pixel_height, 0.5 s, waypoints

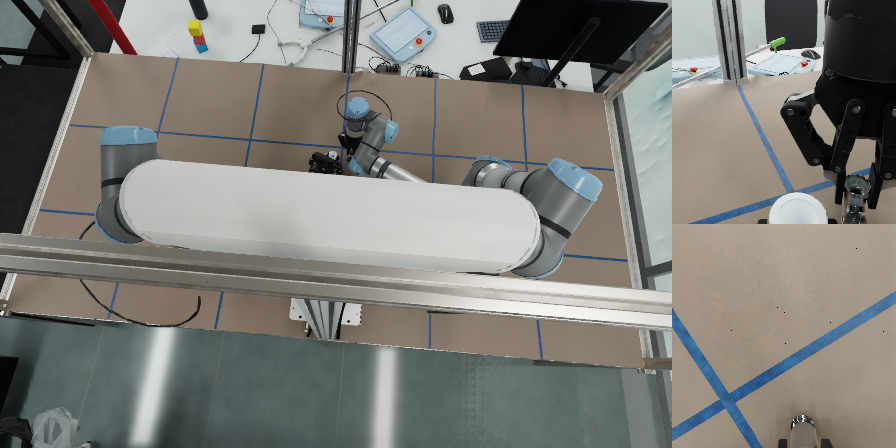R 89 1491 811, -1 100 -5, 79 -2 -61, 26. L 11 1466 779, 36 48 80, 91 2 -42, 41. Camera 1541, 2 95 32, 100 -2 0

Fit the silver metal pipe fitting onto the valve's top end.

R352154048500500500525 L333158071499500501529
